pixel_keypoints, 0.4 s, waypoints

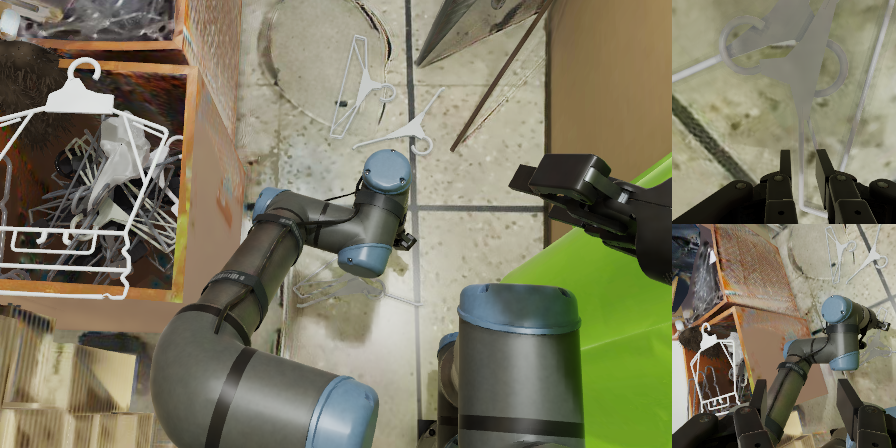R 173 -25 497, -44 -23 87, 75 43 50, 50. L 99 31 1205, 6 37 93, -75 -59 29, 19. Camera 1211, -2 -30 -95

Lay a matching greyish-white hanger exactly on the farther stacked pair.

R840507500683428502729481498 L551505528542524526555538529
